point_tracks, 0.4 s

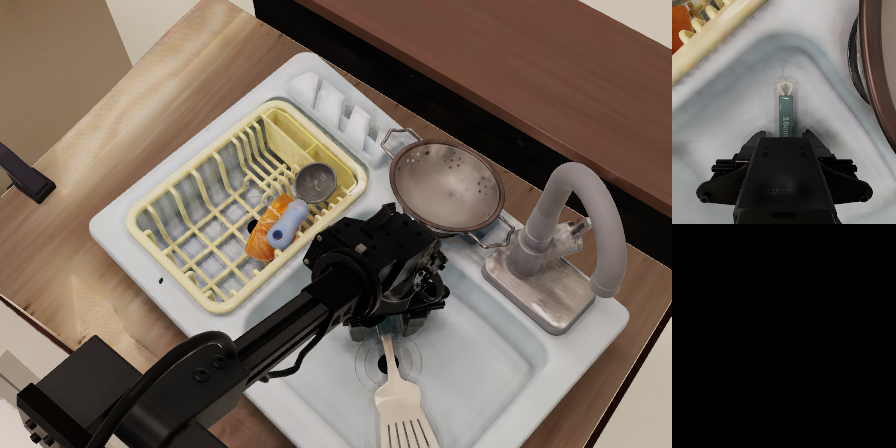R 40 86 743, -5 44 89, 99 -12 11, 36. Camera 746, 0 -44 -90
0: (397.1, 267.5, 0.636)
1: (350.5, 326.3, 0.740)
2: (413.2, 317.9, 0.747)

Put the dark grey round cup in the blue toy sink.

0: (379.8, 186.4, 0.564)
1: (332.7, 254.2, 0.675)
2: (418.0, 265.2, 0.669)
